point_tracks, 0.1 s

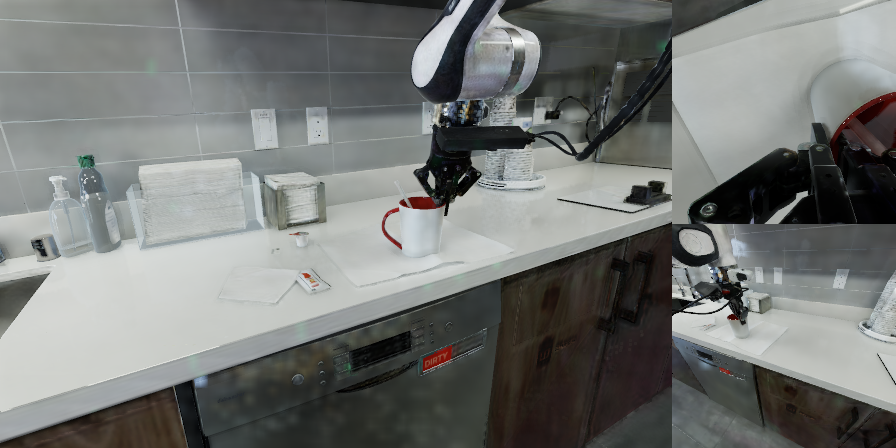R 216 -31 705, 0 90 44, -100 3 -8, 7. Camera 293, -5 -95 -30
0: (450.8, 150.5, 0.653)
1: (448.3, 208.8, 0.706)
2: (435.7, 209.2, 0.704)

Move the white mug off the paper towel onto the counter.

0: (452.1, 135.6, 0.644)
1: (448.2, 196.0, 0.697)
2: (438.5, 196.2, 0.695)
